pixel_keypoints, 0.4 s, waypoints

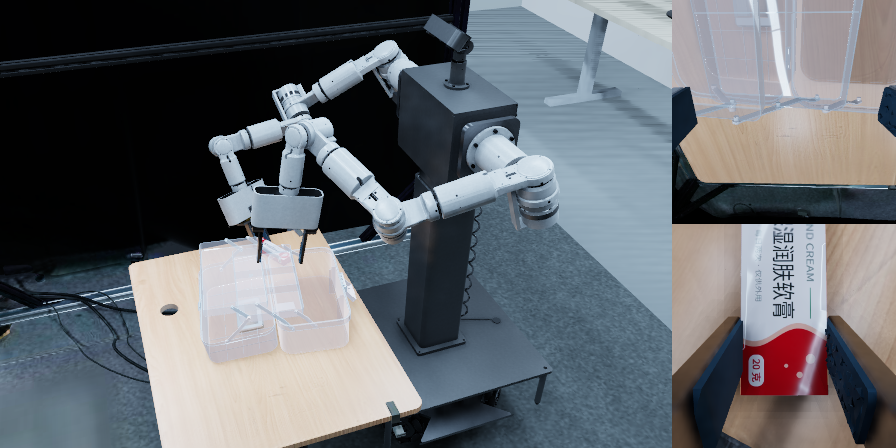R -231 56 2143, 34 91 25, -67 42 -61, 36. L -137 81 1686, -15 87 47, 97 4 24, 94. Camera 1279, 0 -83 -56

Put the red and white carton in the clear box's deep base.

R414458488434507487423517489 L450485500467550500421548500
